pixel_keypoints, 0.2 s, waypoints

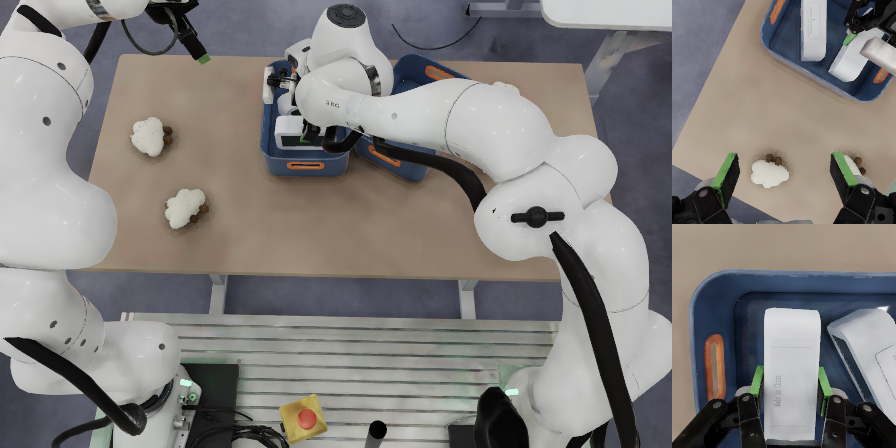R -67 -215 1253, -25 42 87, 1 -90 43, 47. L -276 -352 1109, 22 31 93, 50 78 -38, 82. Camera 1118, 0 -44 -90

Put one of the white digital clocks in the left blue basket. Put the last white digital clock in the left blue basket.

R482311506470367512470353498
